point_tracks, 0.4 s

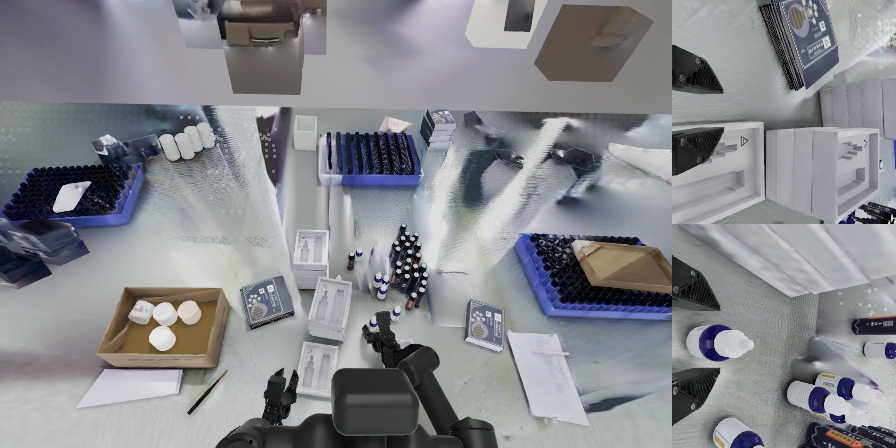R 153 404 1303, -15 -8 98, 98 -13 14, 53. L -160 499 1101, 9 -25 96, 99 13 -6, 33. Camera 1296, 3 -64 -77
0: (383.6, 339.4, 1.185)
1: (365.7, 328.1, 1.298)
2: (383.5, 324.9, 1.308)
10: (278.6, 401.2, 0.985)
11: (295.9, 374.9, 1.099)
12: (280.3, 372.4, 1.103)

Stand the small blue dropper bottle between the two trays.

0: (382.4, 337.5, 1.195)
1: (371.0, 325.4, 1.311)
2: (375.8, 324.5, 1.314)
10: (278.7, 401.1, 0.986)
11: (296.0, 375.0, 1.100)
12: (280.2, 372.4, 1.103)
